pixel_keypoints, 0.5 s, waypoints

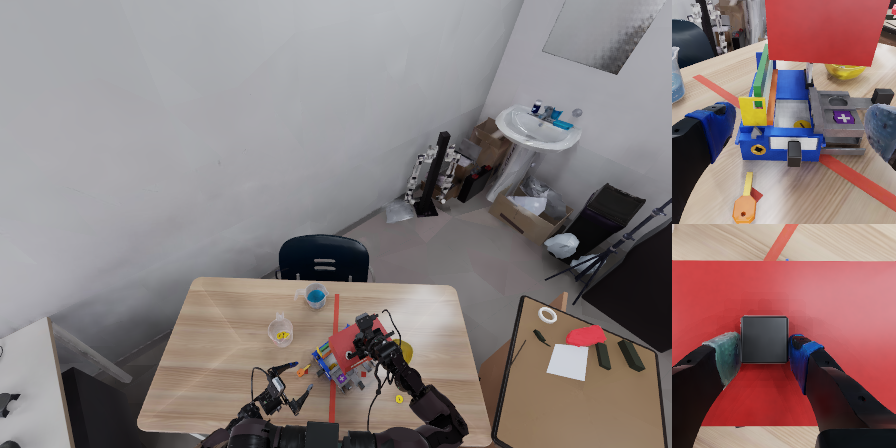R 84 380 1031, -31 11 95, 88 -35 32, 28. L -105 494 1018, 78 -45 43, 62 59 -52, 80. Camera 1238, 1 -67 -74

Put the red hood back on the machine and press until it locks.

R523676529503668525508663518 L437761500477743500460705500
